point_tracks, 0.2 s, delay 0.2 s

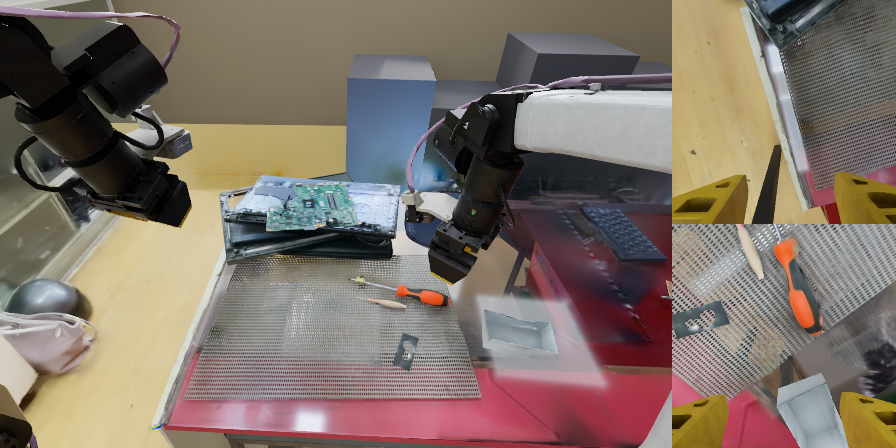R 184 61 558, -7 75 66, 61 -49 62, 59. L -234 -11 477, 11 52 85, 96 17 -23, 44. Camera 525, 0 -79 -61
0: (480.9, 202.7, 0.478)
1: (443.7, 278.5, 0.533)
2: (464.7, 250.0, 0.582)
10: (98.8, 154.4, 0.375)
11: (180.2, 220.1, 0.470)
12: (139.2, 212.0, 0.485)

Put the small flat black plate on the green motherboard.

0: (614.2, 203.3, 0.392)
1: (517.9, 270.2, 0.474)
2: (587.2, 252.4, 0.500)
10: (228.2, 208.0, 0.399)
11: (279.7, 260.2, 0.494)
12: (237.8, 251.6, 0.508)
